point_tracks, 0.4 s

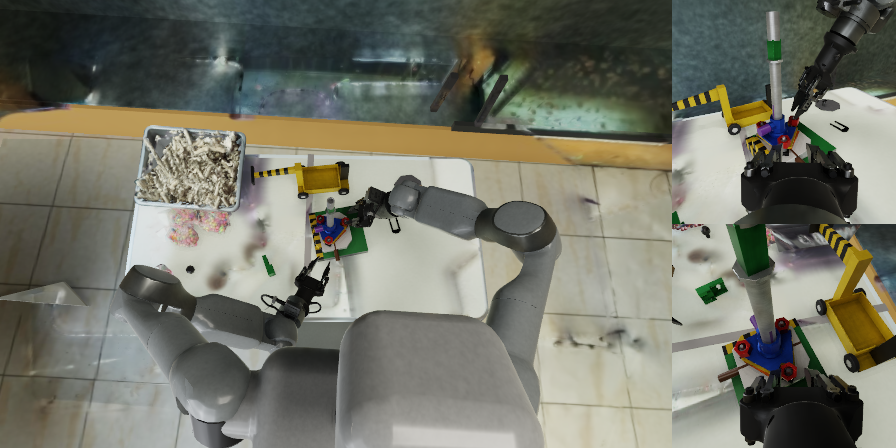R 39 -20 1360, -50 16 85, 21 -93 30, 36. L -39 115 1272, 37 -65 67, 91 40 -12, 37. Camera 1388, 1 -31 -95
0: (368.6, 211.1, 1.258)
1: (346.2, 226.0, 1.352)
2: (349.6, 210.2, 1.369)
10: (307.0, 290.7, 1.192)
11: (331.8, 265.1, 1.269)
12: (314.9, 257.5, 1.275)

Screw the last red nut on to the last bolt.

0: (368.7, 214.3, 1.267)
1: (346.0, 228.1, 1.360)
2: (349.5, 213.4, 1.377)
10: (307.0, 290.7, 1.192)
11: (331.8, 265.1, 1.268)
12: (314.9, 257.5, 1.275)
